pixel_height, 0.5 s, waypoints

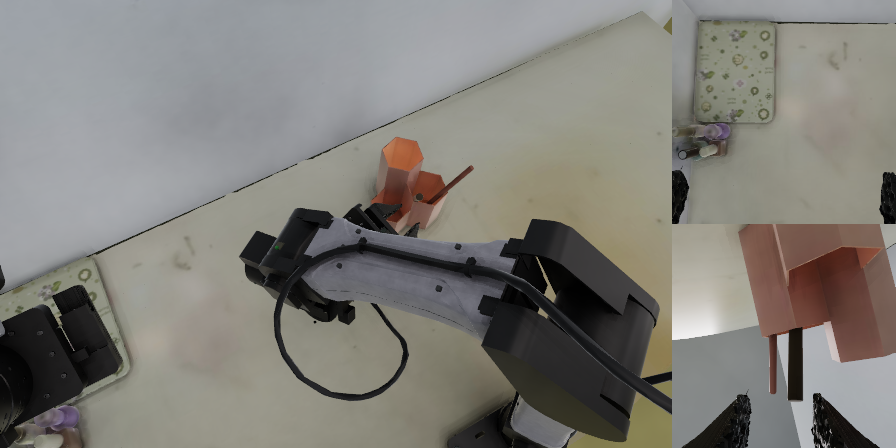R 90 573 265, 58 45 68, -66 -24 72, 33. L -245 394 67, -24 87 43, 88 1 47, 94. Camera 700, 0 91 41, 100 0 0

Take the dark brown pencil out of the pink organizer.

R400215133502499501501 L035348307
